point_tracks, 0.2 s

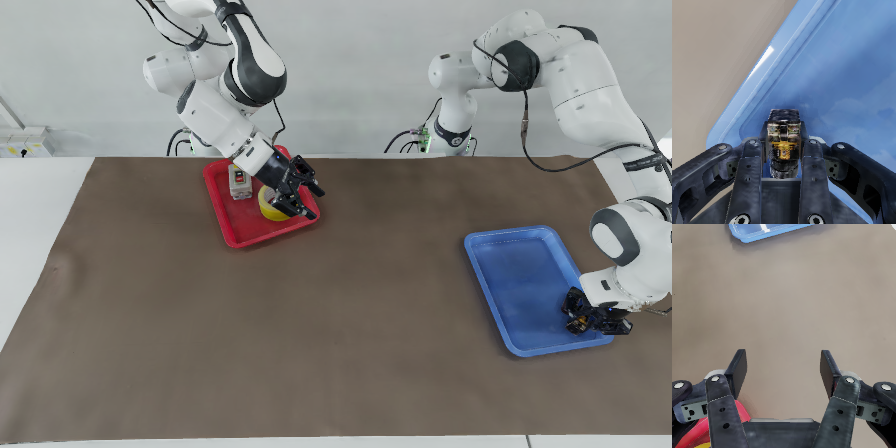R -44 -43 879, 68 55 48, -23 78 -57, 66. L 569 232 913, -2 58 81, -73 -56 39, 28. Camera 889, 2 -59 -81
0: (276.3, 172.2, 0.821)
1: (321.1, 191.1, 0.904)
2: (311.1, 220.1, 0.854)
10: (608.9, 301.6, 0.816)
11: (568.9, 316.4, 0.923)
12: (589.0, 330.0, 0.904)

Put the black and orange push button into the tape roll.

0: (276.4, 172.2, 0.821)
1: (321.2, 191.1, 0.904)
2: (311.2, 219.9, 0.855)
10: (615.7, 293.3, 0.793)
11: (579.7, 313.5, 0.895)
12: (588.3, 319.1, 0.887)
